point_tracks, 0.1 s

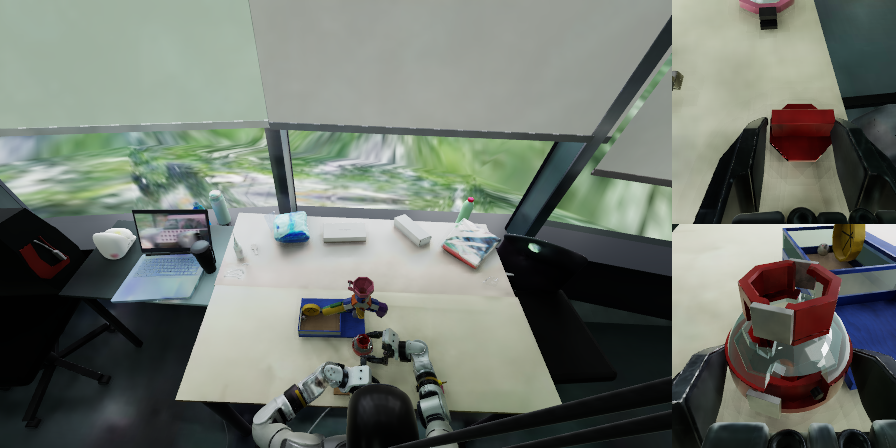R 97 400 981, -94 3 33, 22 -69 69, 67. L 120 493 895, 86 42 29, -12 72 -68, 33. Camera 1016, 0 -70 -71
0: (403.2, 350.6, 0.942)
1: (363.7, 360.1, 0.951)
2: (367.7, 334.1, 1.011)
10: (341.8, 379.2, 0.861)
11: (376.2, 400.0, 0.877)
12: (376.7, 380.3, 0.914)

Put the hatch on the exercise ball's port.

0: (403.2, 350.6, 0.942)
1: (364.7, 353.6, 0.965)
2: (366.8, 339.9, 0.997)
10: (341.6, 379.0, 0.860)
11: (376.3, 393.5, 0.888)
12: (376.5, 386.1, 0.901)
